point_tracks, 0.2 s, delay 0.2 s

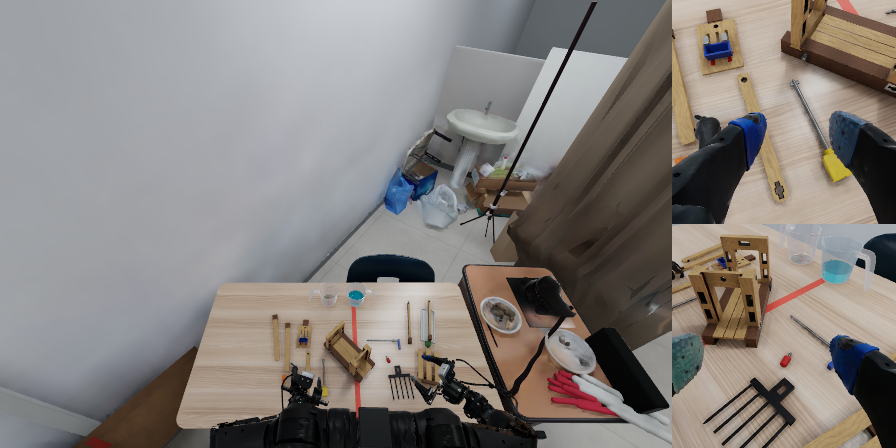R 285 499 987, -75 -31 58, 65 -54 54, 79. L -84 551 1018, 25 -22 94, 95 24 -20, 40. Camera 1221, 1 -71 -71
0: (451.7, 389.3, 0.917)
1: (410.6, 378.6, 0.960)
2: (424.5, 355.6, 1.014)
10: (300.2, 404.3, 0.906)
11: (320.5, 379.8, 1.012)
12: (304.8, 374.0, 1.024)

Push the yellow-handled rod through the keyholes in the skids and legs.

0: (463.3, 390.5, 0.900)
1: (420.9, 380.5, 0.944)
2: (434.3, 356.5, 0.998)
10: (326.9, 419.5, 0.908)
11: (332.4, 394.2, 1.030)
12: (315.8, 395.0, 1.023)
